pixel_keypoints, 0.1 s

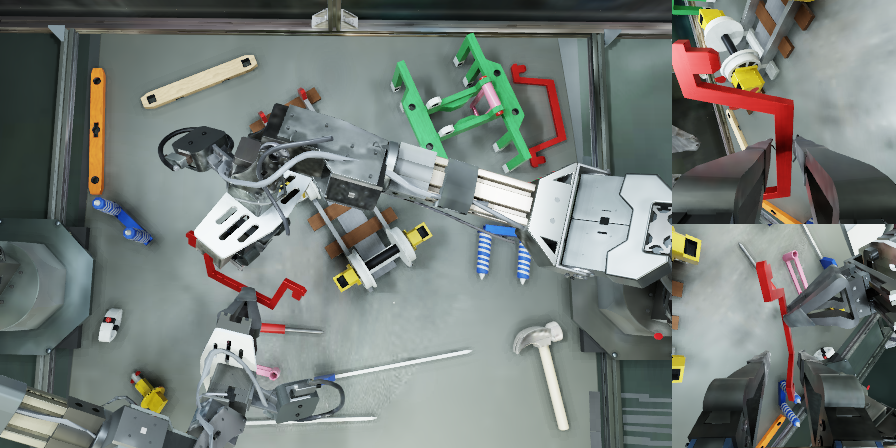R -110 38 659, -29 52 80, -58 57 -58, 25. L -117 101 704, 17 -64 75, -20 72 66, 12. Camera 845, 1 -13 -99

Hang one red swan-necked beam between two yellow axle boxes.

R431471501423537499401567502 L379733488415617475417604484
